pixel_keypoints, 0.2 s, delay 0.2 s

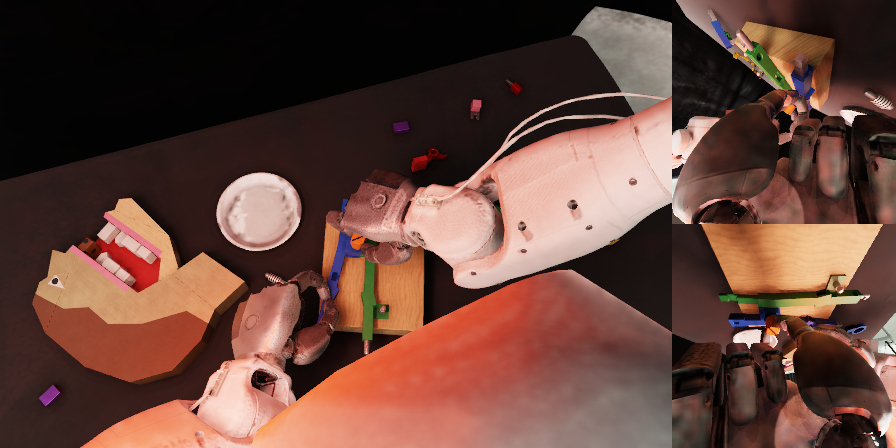R 32 23 760, -9 29 95, 61 77 -18, 16, tips -48 -81 194, -48 -107 196, -28 -77 96, -8 -81 89, 9 -88 81. L -7 103 751, 59 -10 80, -54 -78 31, 0, tips -46 89 187, -45 95 187, -29 79 95, -10 81 92, 9 87 82. Camera 801, 0 -37 -93

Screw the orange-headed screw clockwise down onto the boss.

R532489498520514499525533501t500500500i500500500m500500500 L437640502491602502499619502t500500500
